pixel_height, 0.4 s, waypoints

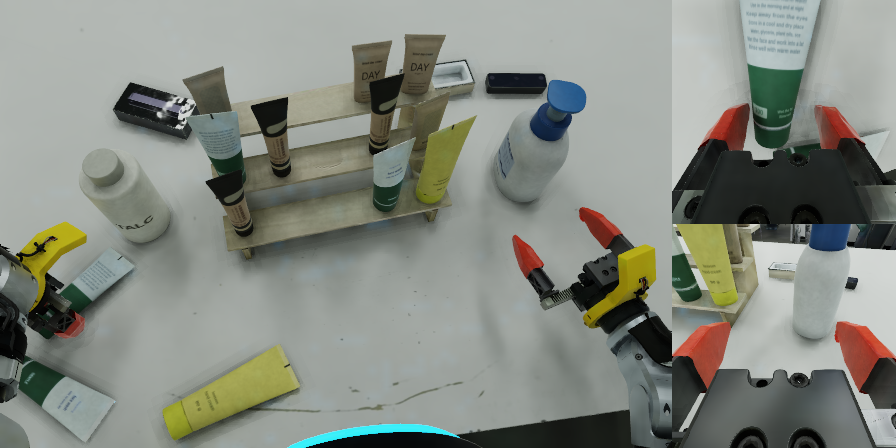R 253 550 243, -38 18 91, 92 1 39, 87. L -336 616 160, 0 100 -1, 84 -1 -54, 54. Camera 639, 0 91 41, 100 0 0

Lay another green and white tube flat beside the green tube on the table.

R553230088 L049305063510502485501
